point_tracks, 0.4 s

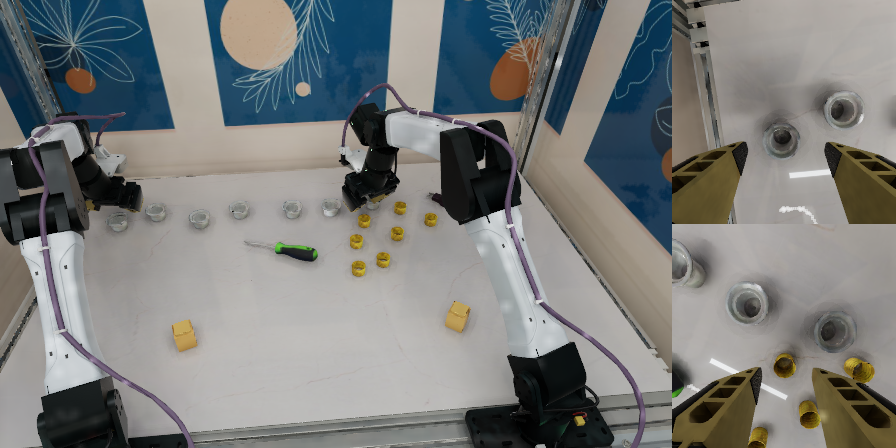R 64 -47 1027, -16 56 81, 84 -36 41, 49. L -492 -35 1012, -1 47 88, 100 3 -1, 80. Camera 676, 0 -77 -64
0: (376.7, 168.3, 0.929)
1: (351.6, 208.4, 1.013)
2: (376.3, 198.1, 1.041)
10: (89.3, 178.2, 0.906)
11: (137.1, 208.9, 1.012)
12: (92.6, 207.7, 1.012)

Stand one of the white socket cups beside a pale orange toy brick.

0: (376.8, 168.4, 0.929)
1: (351.6, 208.3, 1.013)
2: (376.2, 198.1, 1.041)
10: (89.1, 183.6, 0.918)
11: (136.1, 214.0, 1.023)
12: (91.6, 213.2, 1.022)
